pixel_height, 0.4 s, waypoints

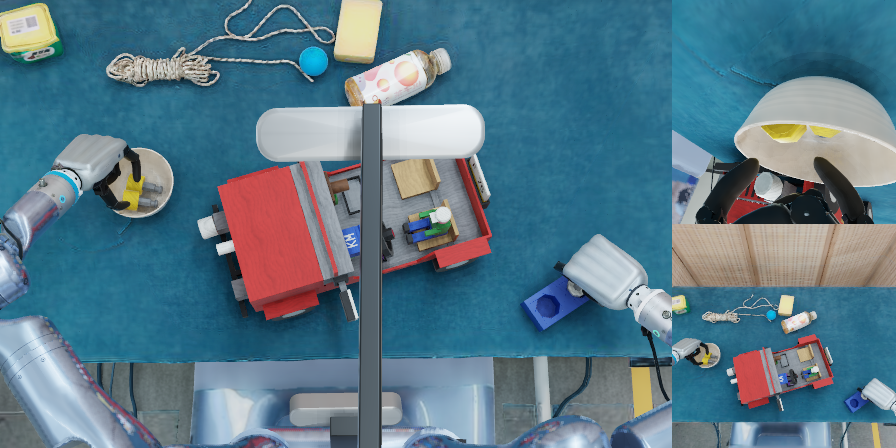R 383 1298 230, -23 94 -25, -74 0 68, 13, tips -28 100 106, -50 111 130, -53 87 95, -55 85 65, -70 83 53. L -328 1277 377, 58 74 -33, 25 21 94, 40, tips 23 97 120, 45 126 140, 38 76 82, 48 75 63, 62 70 51. Camera 1346, 0 97 25, 100 0 0

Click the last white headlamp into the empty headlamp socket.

R570270098495507511487t500500501i500500500 L154178137503494484506t500501499i500500500r500500500l500500500
